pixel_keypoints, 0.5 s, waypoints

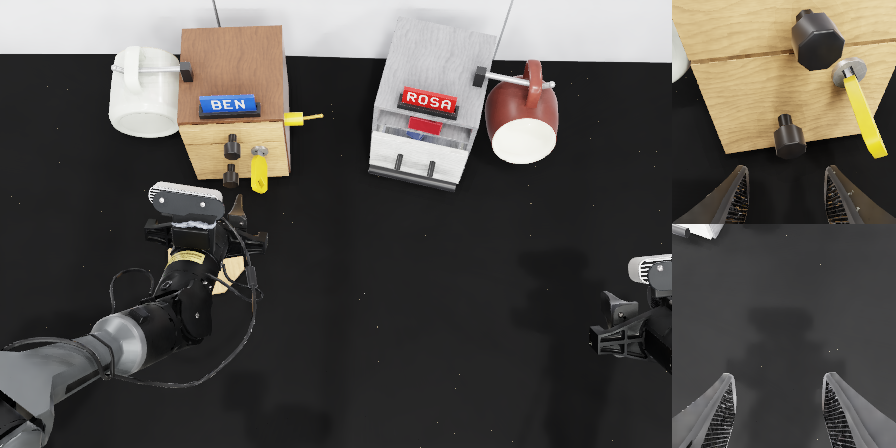R 305 78 727, -8 -29 95, 99 -11 5, 44. L -148 -28 904, 10 -60 80, 99 11 -4, 40. Camera 884, 0 -40 -92

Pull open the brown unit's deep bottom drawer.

R857695500767619500823609500 L371525537414445533373438533
